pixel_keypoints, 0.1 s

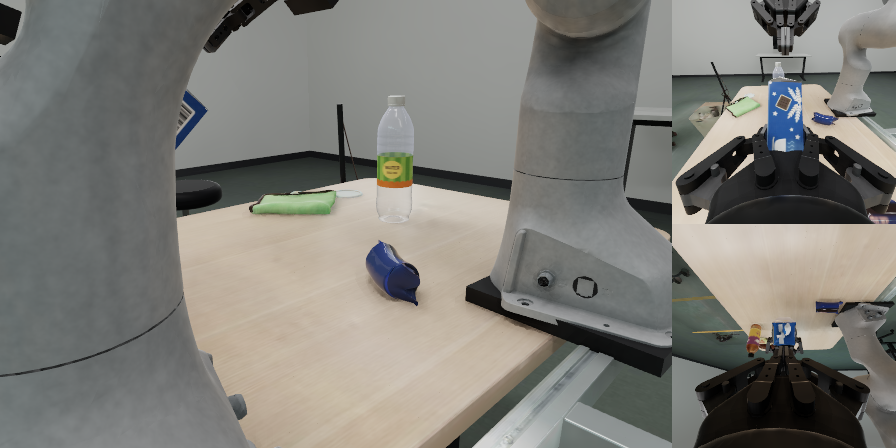R -148 -228 581, -55 80 -21, 62 23 -75, 1. L -233 -101 549, 73 18 66, 62 22 -75, 47. Camera 256, -1 -96 -29

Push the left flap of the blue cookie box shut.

R436154497377257494382257499 L176315500308373497289366503
